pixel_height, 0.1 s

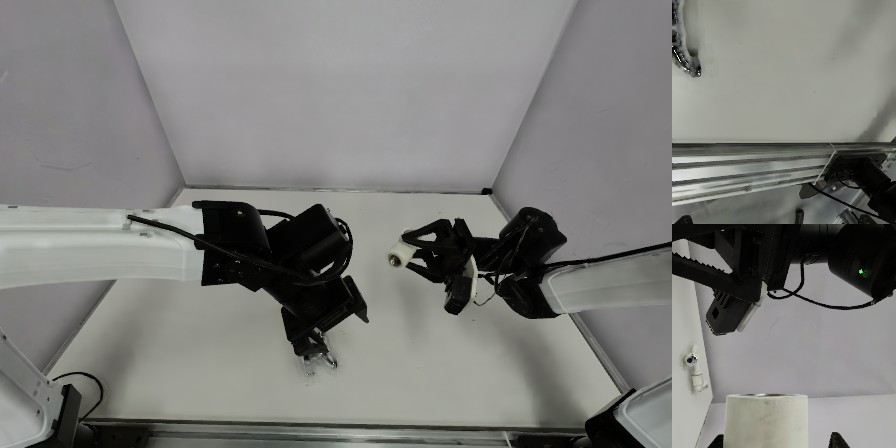R 121 342 327, -100 -8 -1, 8 -100 -2, 48. L 20 424 228, 51 86 0, 80 -47 38, 76. Camera 590, 1 66 75, 100 -2 0

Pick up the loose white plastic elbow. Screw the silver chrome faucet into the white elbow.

R407247249500499500455 L328343121514499546499
